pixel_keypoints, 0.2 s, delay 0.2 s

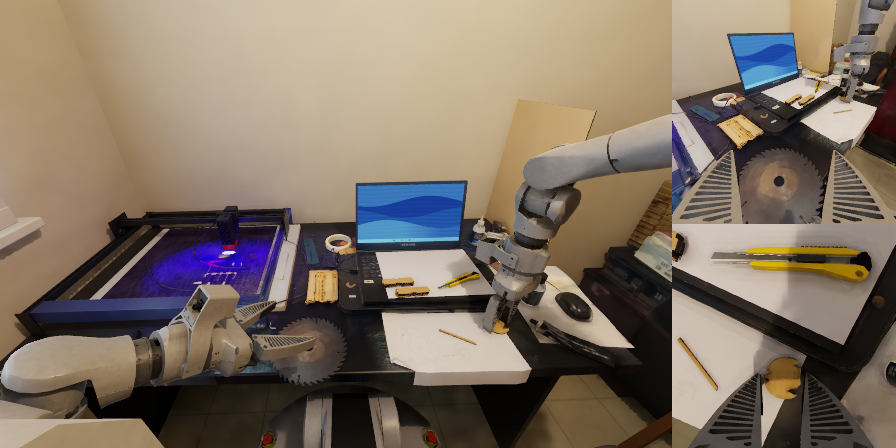R 404 245 678, 2 87 48, 89 -24 39, 54. L -92 199 545, 63 9 77, 71 34 -62, 119. Base. Camera 571, -2 -87 -49

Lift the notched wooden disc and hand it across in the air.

R673592500651653505666640496 L400668500470668525440627479 B500500500
